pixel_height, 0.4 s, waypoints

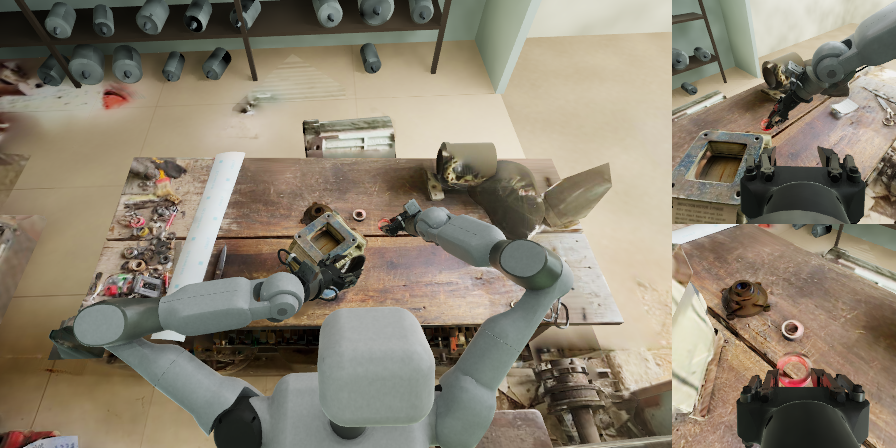R 147 1173 756, -38 78 49, 75 -5 66, 43. L 22 953 489, 56 57 60, 72 1 -69, 62. Camera 1285, -2 84 55, 100 3 0

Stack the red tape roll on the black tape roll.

R369213067499498506457 L353264332500500500501
